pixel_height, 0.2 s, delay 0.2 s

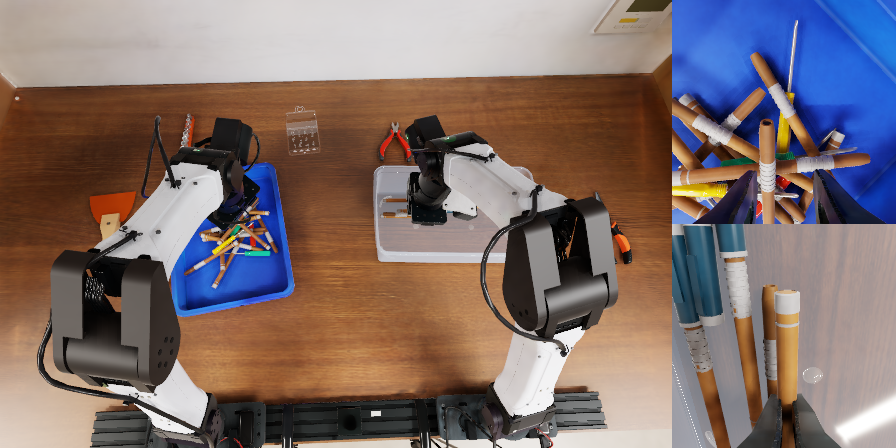R 176 757 320, -1 100 2, -2 2 -100, 7. L -199 718 315, -17 97 19, 60 -6 80, 29. Camera 794, 1 93 37, 100 -1 0

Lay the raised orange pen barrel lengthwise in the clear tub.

R417219024497499499493 L232215052493500504501
